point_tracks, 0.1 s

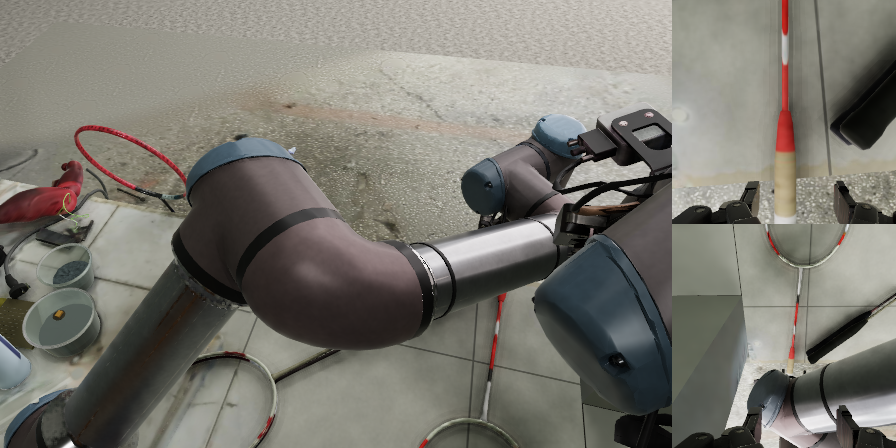R 275 25 503, 13 20 97, -97 -19 17, 60. L 329 68 959, 0 65 76, -94 -26 22, 60. Camera 835, 0 -65 -76
0: (668.5, 225.7, 0.386)
1: (648.9, 256.7, 0.496)
2: (565.7, 241.4, 0.510)
10: (523.9, 218.8, 0.867)
11: (485.4, 253.7, 0.968)
12: (527.3, 264.9, 0.950)

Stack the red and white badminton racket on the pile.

0: (668.4, 226.2, 0.386)
1: (649.0, 257.0, 0.496)
2: (565.4, 241.7, 0.510)
10: (529.0, 221.7, 0.867)
11: (489.1, 256.2, 0.967)
12: (531.0, 267.3, 0.951)
